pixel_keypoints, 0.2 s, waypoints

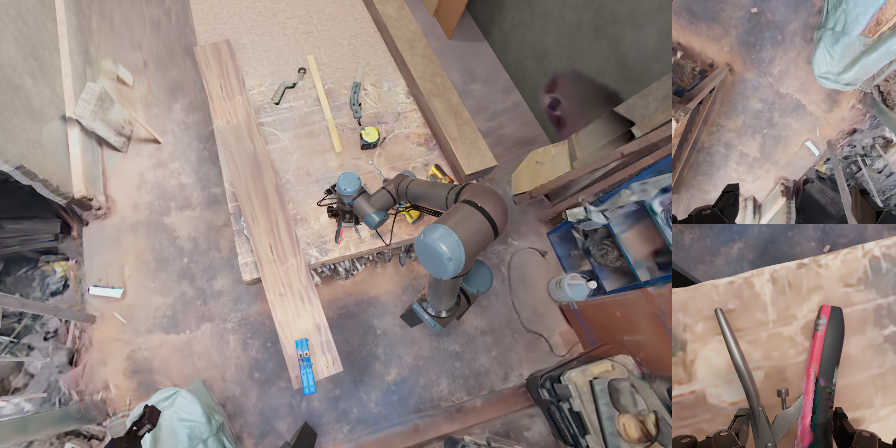R 39 -19 1475, -1 35 94, -100 -1 0, 69. L -459 451 866, -33 -2 94, -70 68 -23, 88. Camera 1397, 0 -35 -94

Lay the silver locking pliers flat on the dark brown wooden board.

R511474500515493500504492500
